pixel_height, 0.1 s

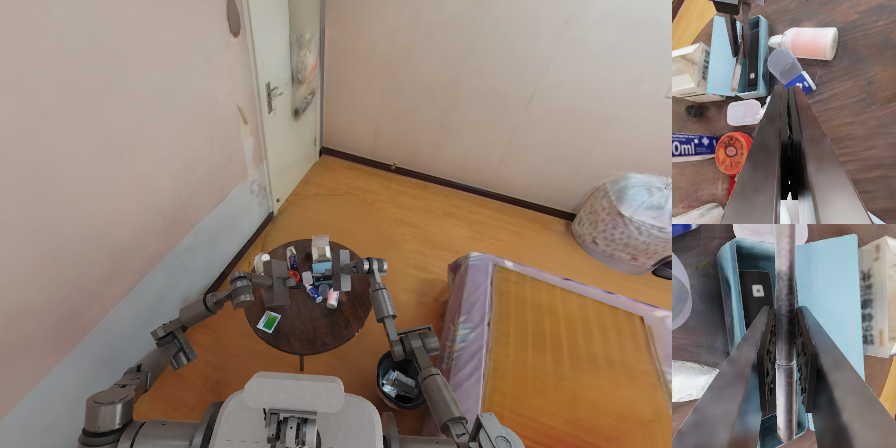R 6 1219 850, -39 81 44, -5 -49 87, 10. L -112 1111 711, 54 75 38, 14 37 -92, 0. Camera 1858, 2 72 69, 100 -3 0

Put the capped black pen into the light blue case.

R329274633500499500497 L298287747500500500500
